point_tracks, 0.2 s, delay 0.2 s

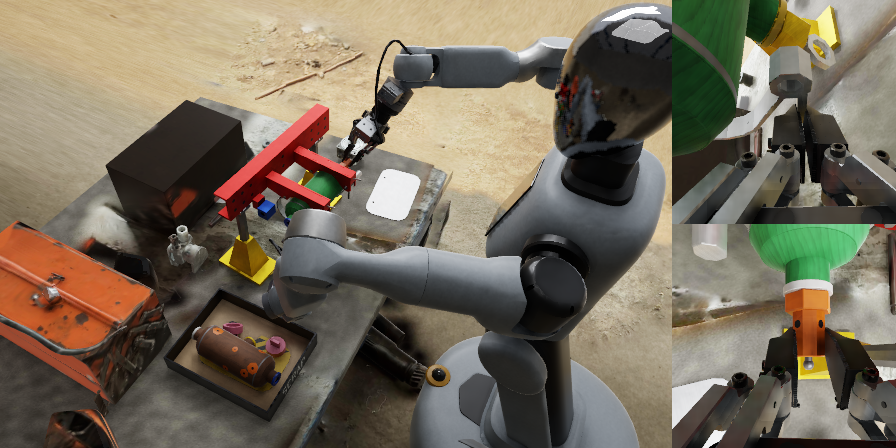R 29 -158 1449, -53 73 44, -78 -62 9, 20. L -88 16 1408, 2 -46 89, 47 79 40, 5. Camera 1189, 1 -66 -75
0: (372.9, 126.0, 1.396)
1: (353.2, 167.8, 1.447)
2: (341.3, 158.5, 1.451)
10: (297.3, 254.7, 1.302)
11: (303.6, 234.3, 1.413)
12: (298.6, 226.5, 1.403)

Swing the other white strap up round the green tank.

0: (372.7, 127.1, 1.398)
1: (350.5, 166.6, 1.451)
2: (344.5, 162.0, 1.453)
10: (301.8, 247.2, 1.266)
11: (314.2, 233.2, 1.380)
12: (308.7, 227.4, 1.377)
